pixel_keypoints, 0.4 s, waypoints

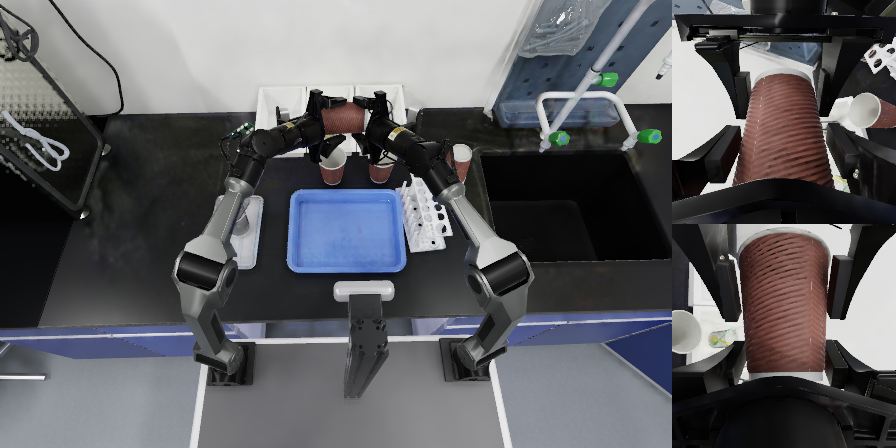R 52 -244 884, -56 -52 65, 3 -79 -61, 68. L 8 -236 871, 73 -40 55, -2 80 60, 75. Camera 1047, 0 -46 -89

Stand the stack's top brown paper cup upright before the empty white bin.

R556372500521375506524309494 L462367499503372496504317500
